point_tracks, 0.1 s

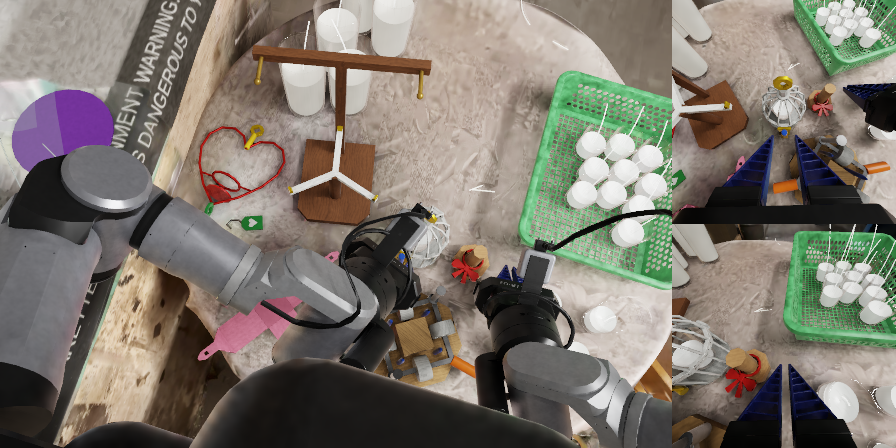R 287 76 878, 17 -51 85, 98 21 -7, 11. L 97 51 824, 42 -25 87, 77 60 -20, 33. Camera 914, 0 -32 -95
0: (519.0, 317.9, 0.777)
1: (500.9, 268.1, 0.879)
2: (519.8, 272.2, 0.877)
10: (371.2, 284.0, 0.719)
11: (412.9, 267.5, 0.819)
12: (385.6, 246.6, 0.829)

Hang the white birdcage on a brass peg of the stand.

0: (519.0, 317.9, 0.777)
1: (501.1, 268.2, 0.879)
2: (519.6, 272.2, 0.877)
10: (388.8, 258.6, 0.681)
11: (434.3, 248.7, 0.780)
12: (396.2, 220.1, 0.794)
